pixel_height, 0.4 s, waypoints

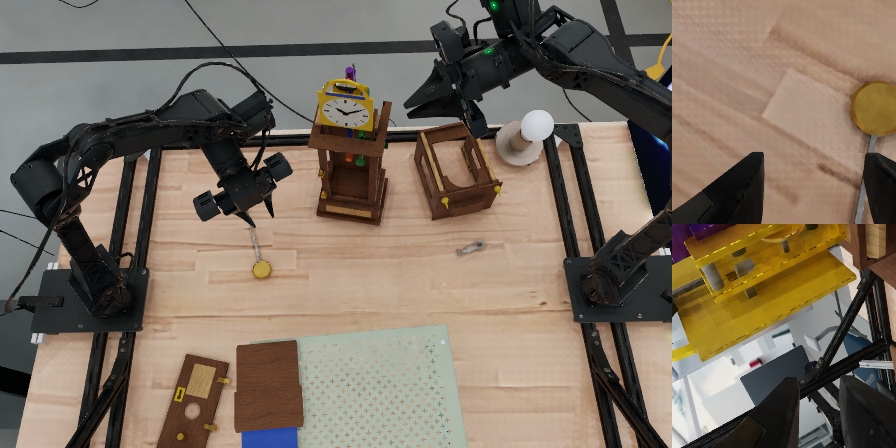R 91 647 477, -90 29 -32, 39 87 -30, 14. L -173 887 417, 31 85 -42, -87 8 -49, 34. Camera 1009, -3 91 41, 100 4 0

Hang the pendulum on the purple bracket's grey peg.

R414107362 L251234052512526515501
